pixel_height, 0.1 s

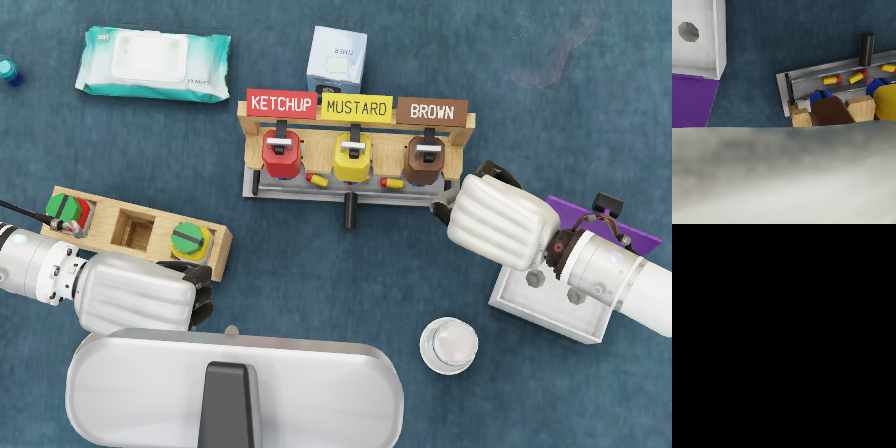R 166 924 198, -3 96 26, -97 -9 23, 51, tips -20 89 127, -34 136 146, -32 81 87, -42 81 67, -56 83 55. L -129 830 59, 45 89 -4, 77 -41 -48, 48, tips -3 89 126, 12 135 147, 18 80 84, 35 78 77, 50 82 63. Camera 1124, 0 98 18, 100 0 0

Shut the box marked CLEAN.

R500196204495503500497t500499501 L206318294500500500506t500501499i500500500
